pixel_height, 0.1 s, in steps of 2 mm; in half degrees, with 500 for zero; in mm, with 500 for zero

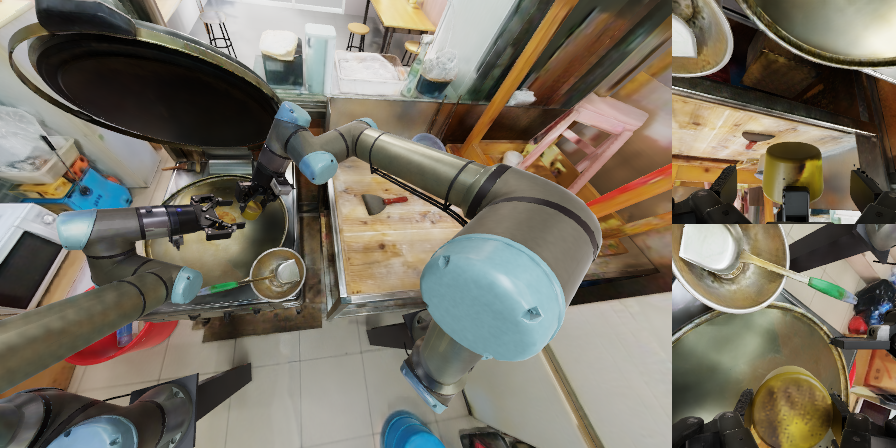R -202 559 352, -46 83 -32, -68 -56 -47, 59. L -234 552 327, 72 50 49, -57 0 82, 87. Camera 1506, 10 87 48, 99 -11 0

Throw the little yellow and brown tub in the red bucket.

R252208473500500500460 L248212470500500500501
